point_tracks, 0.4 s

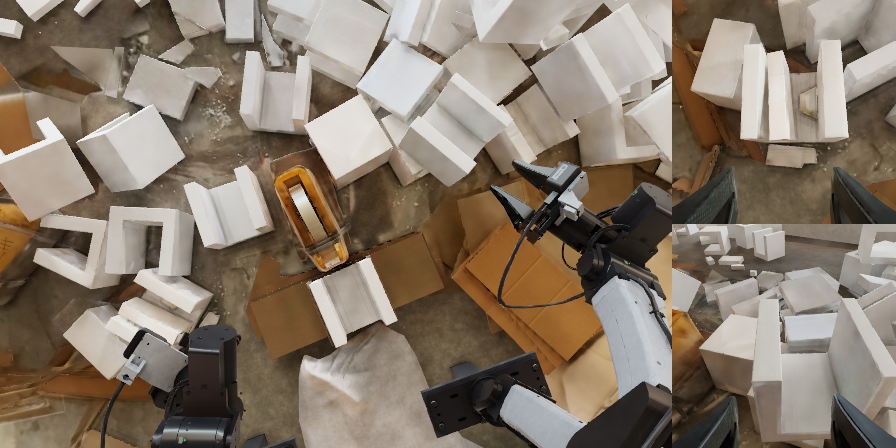R 264 -67 726, -72 -61 33, 67 -74 7, 49. L -248 201 735, -57 -17 80, 49 -85 17, 49. Camera 970, 0 -8 -100
0: (578.8, 228.3, 0.686)
1: (494.4, 196.4, 0.723)
2: (523.6, 163.0, 0.728)
10: (201.8, 389.3, 0.639)
11: (187.2, 334.0, 0.741)
12: (162.4, 374.5, 0.729)

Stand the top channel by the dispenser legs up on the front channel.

0: (578.0, 232.9, 0.683)
1: (492.1, 203.3, 0.718)
2: (520.1, 169.0, 0.727)
10: (202.0, 389.3, 0.639)
11: (187.1, 333.9, 0.741)
12: (162.2, 374.7, 0.729)
